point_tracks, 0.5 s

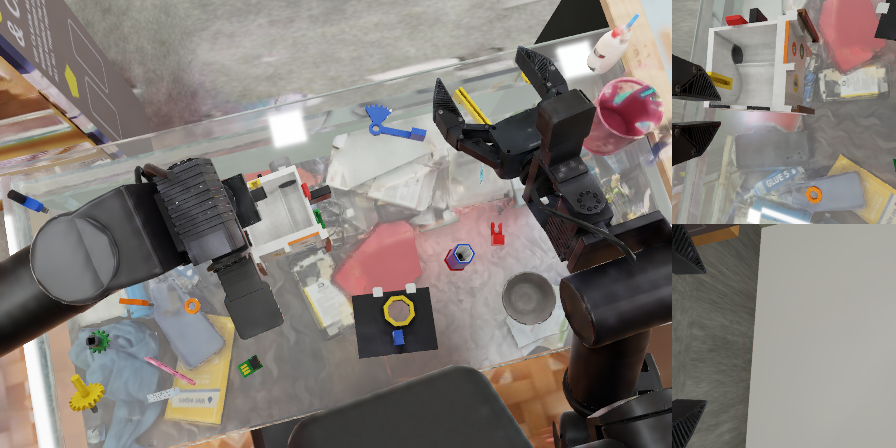R 168 -202 825, -36 -81 47, 93 -37 8, 103. L -133 -20 837, -7 -5 100, -92 39 -4, 19. Camera 961, 0 -20 -98
0: (519.4, 132.5, 0.769)
1: (426.5, 78.0, 0.820)
2: (517.0, 43.2, 0.830)
10: (219.6, 211.2, 0.718)
11: (215.6, 214.1, 0.836)
12: (244.2, 202.1, 0.838)

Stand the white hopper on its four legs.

10: (228.9, 214.0, 0.730)
11: (220.6, 216.2, 0.848)
12: (249.1, 205.6, 0.851)
